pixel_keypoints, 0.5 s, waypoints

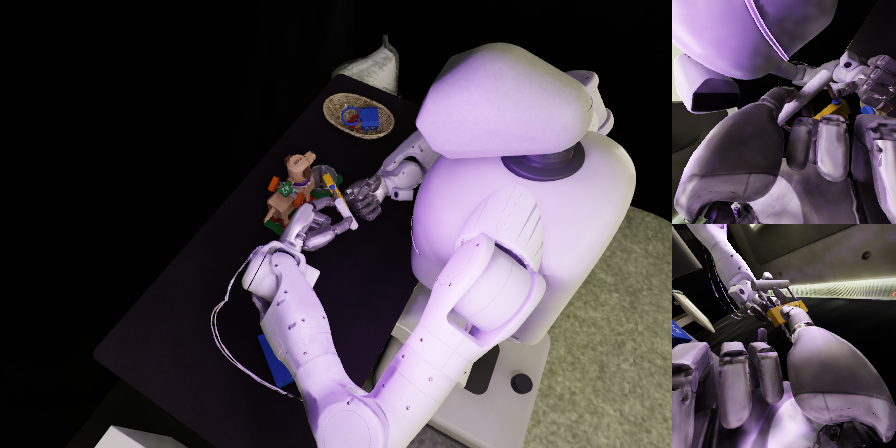R 42 -49 1005, -19 36 -91, 71 -59 -38, 38, tips -50 -71 200, -47 -117 200, -25 -77 96, -5 -81 91, 14 -87 80. L 24 -20 895, 93 -18 31, -35 -63 70, 16, tips -40 83 193, -40 107 193, -22 72 103, -2 75 100, 16 82 87. Camera 1045, 0 -51 -86

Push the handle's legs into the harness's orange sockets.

R527446522505476533522452525t500500500i500500500m500500500r500500500 L437458422480465473484474488i500501500
